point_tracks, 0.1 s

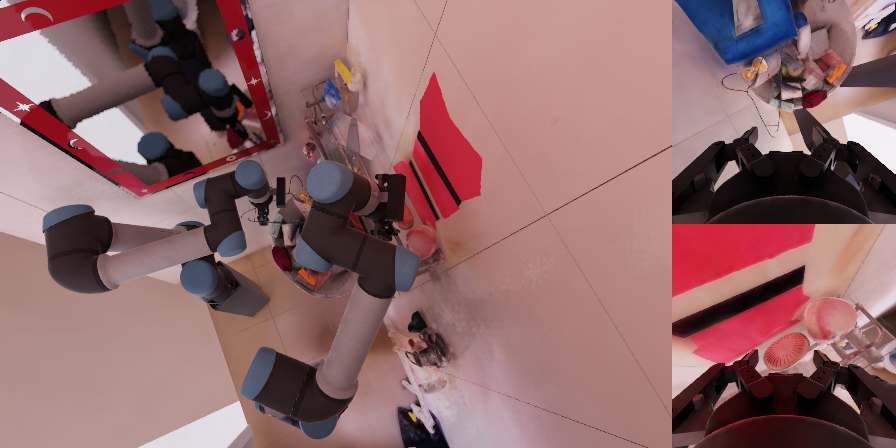R 144 -27 895, 56 17 81, -10 99 -14, 85. L -234 -53 1277, -3 28 96, 3 96 -28, 85. Camera 1527, 0 -27 -96
0: (372.8, 201.5, 0.798)
1: (398.6, 190.9, 0.902)
2: (395.3, 234.4, 0.888)
10: (260.6, 195.7, 1.162)
11: (266.1, 223.1, 1.262)
12: (266.8, 193.5, 1.291)

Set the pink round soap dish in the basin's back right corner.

0: (375.2, 201.3, 0.806)
1: (400.0, 191.5, 0.912)
2: (396.1, 234.4, 0.897)
10: (260.6, 195.7, 1.162)
11: (266.1, 223.1, 1.263)
12: (266.8, 193.5, 1.292)
